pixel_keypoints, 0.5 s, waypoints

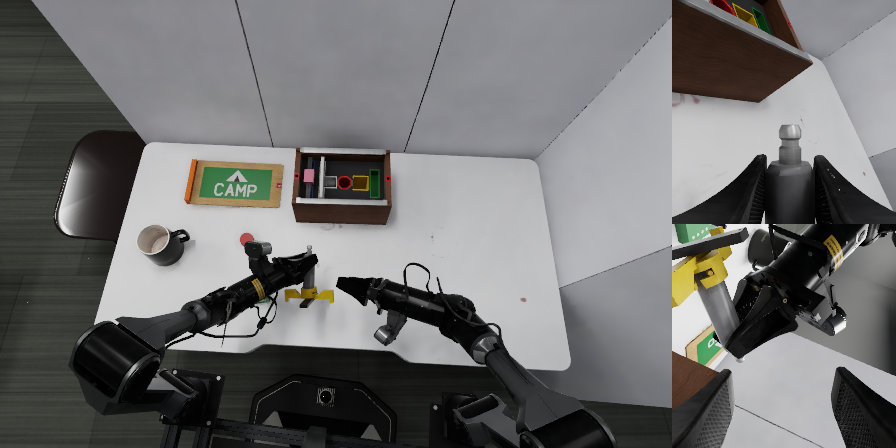R 25 121 774, -90 -23 37, -34 -16 -93, 54. L -62 79 869, 77 -39 51, 57 6 -82, 25. Camera 996, 0 -38 -93

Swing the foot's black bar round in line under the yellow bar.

R568622505519601521517556528 L446554554482504558480509535
